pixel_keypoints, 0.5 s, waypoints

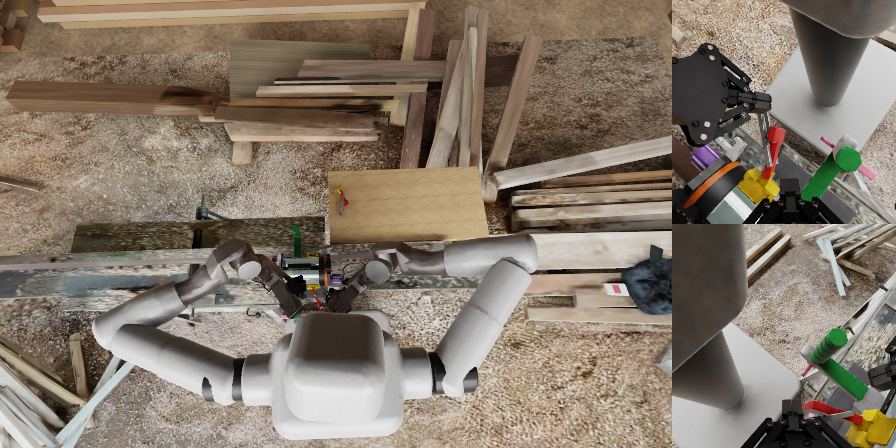R -25 264 1120, -56 61 56, -67 -73 13, 0. L -100 218 1121, 47 51 72, -74 67 0, 0. Camera 1349, -1 -32 -95

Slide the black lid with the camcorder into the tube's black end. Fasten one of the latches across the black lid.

R514601516493635514490627515 L445583500465610500470603500
